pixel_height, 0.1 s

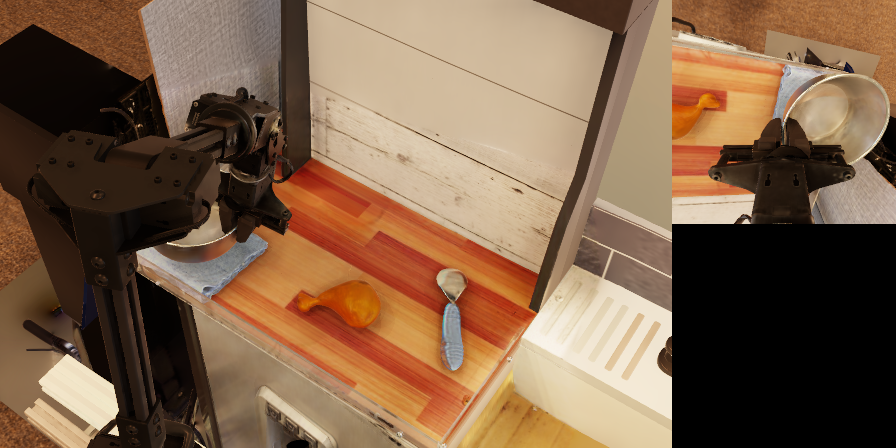R -99 700 609, -17 98 9, -89 -19 42, 4. Camera 775, 0 75 66, 100 0 0

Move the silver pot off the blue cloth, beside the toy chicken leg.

R241227076500499499496
